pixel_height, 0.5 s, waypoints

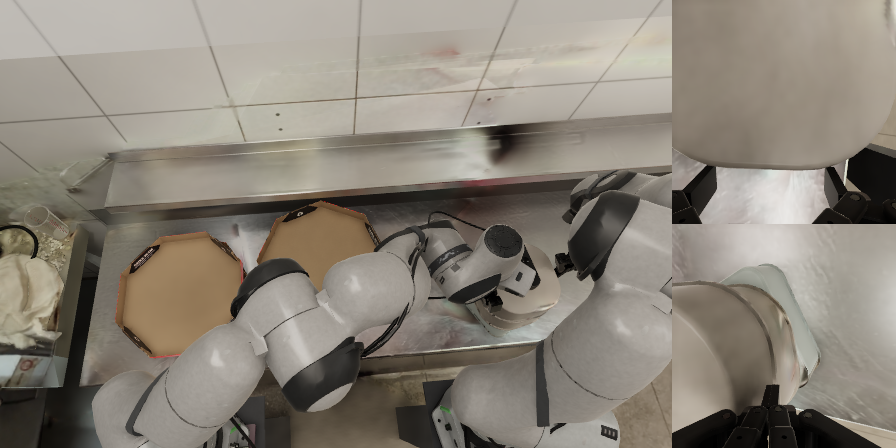R 582 1042 336, -28 94 -19, 95 30 11, 0. L 373 1039 294, 20 98 2, 21 -3 -98, 88. Camera 1213, -1 91 42, 100 1 0

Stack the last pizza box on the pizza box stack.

R566264228495500508499 L471283216504505495500
